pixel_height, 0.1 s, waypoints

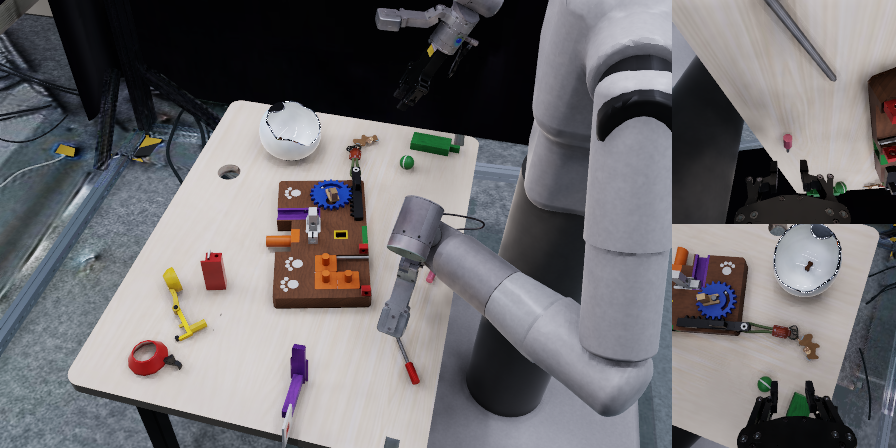R 138 831 1156, -49 87 -5, -11 0 99, 34. L 170 925 784, 22 86 46, -91 0 42, 28. Camera 984, 0 72 69, 100 0 0

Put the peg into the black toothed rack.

R403097152500501500501 L430270035500500500500
